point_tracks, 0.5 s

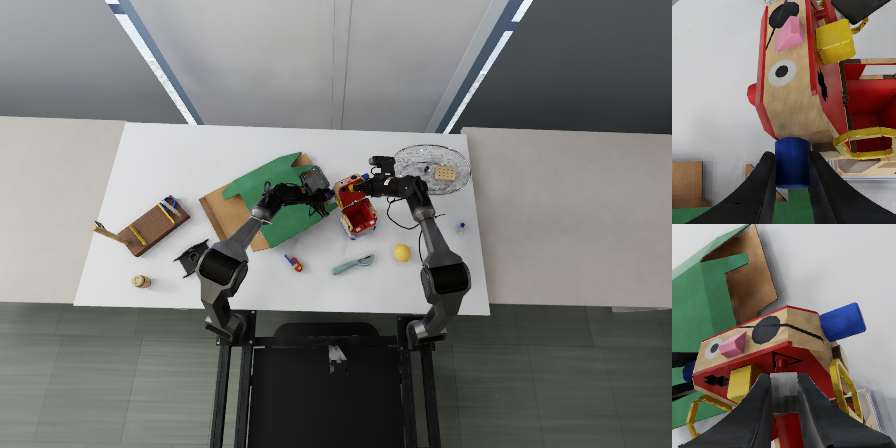R 89 -125 1011, -53 -12 84, 84 -10 53, 15. L -26 -101 1033, 62 -10 78, 47 84 -26, 20. Camera 1108, 3 -32 -95
0: (387.7, 186.8, 0.911)
1: (358.7, 186.1, 1.002)
2: (367.2, 185.8, 1.020)
10: (303.0, 194.8, 0.940)
11: (330.9, 198.8, 1.028)
12: (325.3, 189.0, 1.038)

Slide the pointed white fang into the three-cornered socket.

0: (385.4, 184.0, 0.920)
1: (358.8, 184.2, 1.016)
2: (363.6, 184.0, 1.026)
10: (303.0, 194.8, 0.940)
11: (329.5, 196.3, 1.030)
12: (326.7, 191.5, 1.036)
